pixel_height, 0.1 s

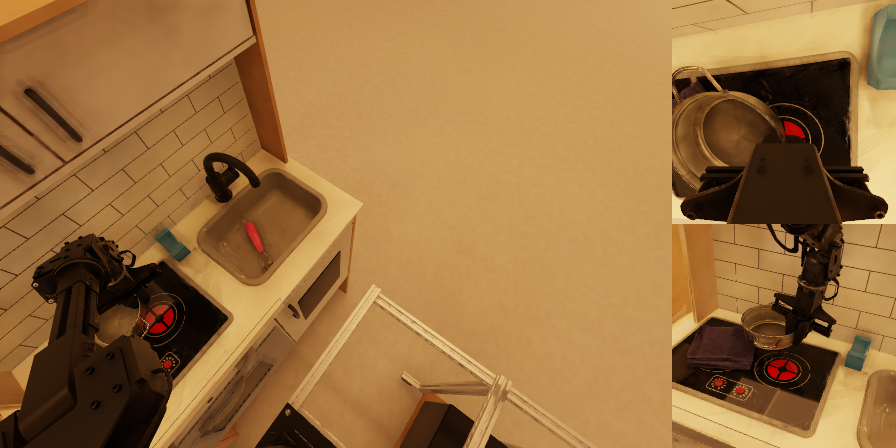R -322 506 130, -11 99 -10, 69 15 71, 6. Camera 567, 0 88 47, 100 0 0

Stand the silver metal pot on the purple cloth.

R122318067502500500494
